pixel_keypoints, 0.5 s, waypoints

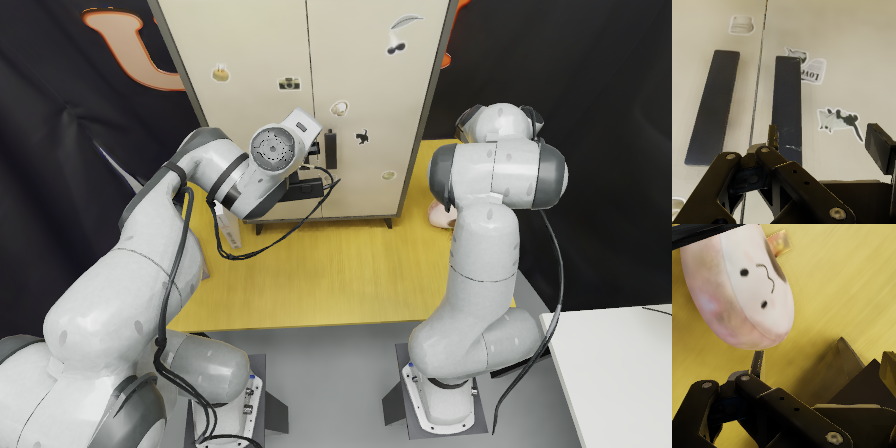R 412 -109 1280, -26 50 83, -72 48 -51, 87. L -109 -171 940, -4 -16 99, -99 12 -2, 69. Camera 1313, -1 -49 -87

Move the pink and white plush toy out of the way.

R650425587637444582629475575 L397407530388436525421403531
